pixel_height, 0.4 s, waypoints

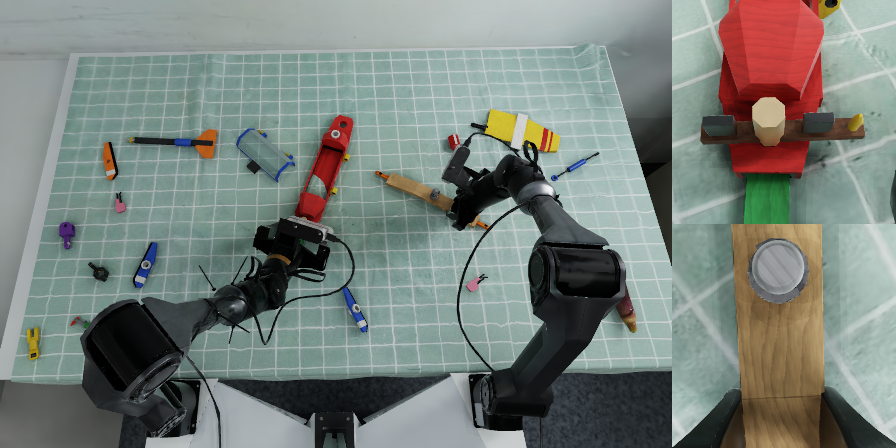R 263 905 382, -23 97 12, 50 1 87, 30. L -71 885 310, 22 69 68, 95 1 -32, 97. Camera 928, 0 93 36, 100 0 0

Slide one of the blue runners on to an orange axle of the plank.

R457205034501500499487 L300236043500500500500
